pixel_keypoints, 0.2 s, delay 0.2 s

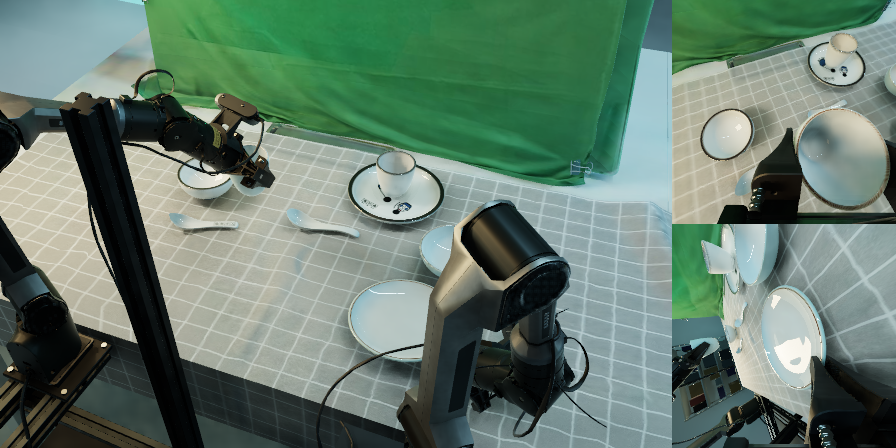R 155 196 980, -41 3 91, 35 93 12, 8. L -144 -92 1124, 43 25 87, 74 45 -50, 69. Camera 838, 0 -74 -67

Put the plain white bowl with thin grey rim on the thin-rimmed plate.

R679692469618659471630701472 L376384500431432504404408496
